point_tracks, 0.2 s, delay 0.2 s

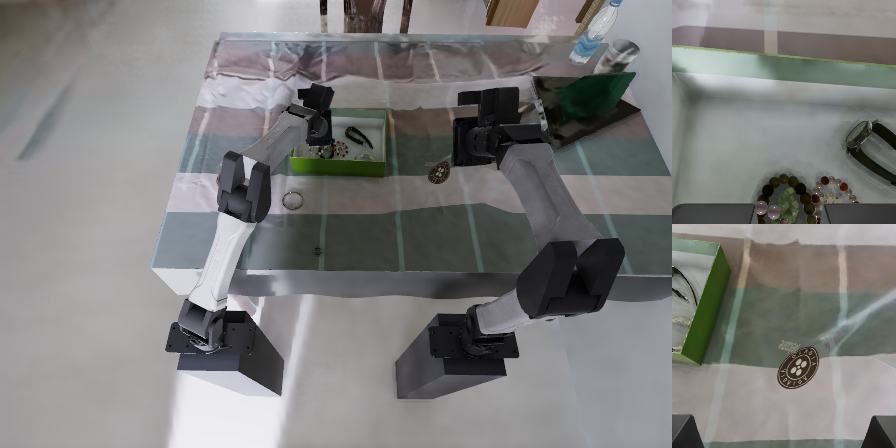R 292 -149 858, -6 -22 97, 100 -7 4, 30. L -35 -239 1103, 14 -16 98, 99 -2 -14, 6. Camera 886, 0 -49 -87
0: (483.1, 163.6, 0.742)
1: (449.8, 161.2, 0.857)
2: (470.8, 159.8, 0.859)
10: (316.9, 142.6, 0.986)
11: (328.7, 144.7, 1.101)
12: (320.2, 145.2, 1.105)

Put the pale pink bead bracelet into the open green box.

0: (483.0, 163.4, 0.742)
1: (449.7, 161.1, 0.857)
2: (470.9, 159.6, 0.859)
10: (316.1, 144.6, 0.990)
11: (331.2, 146.4, 1.104)
12: (317.1, 147.2, 1.111)
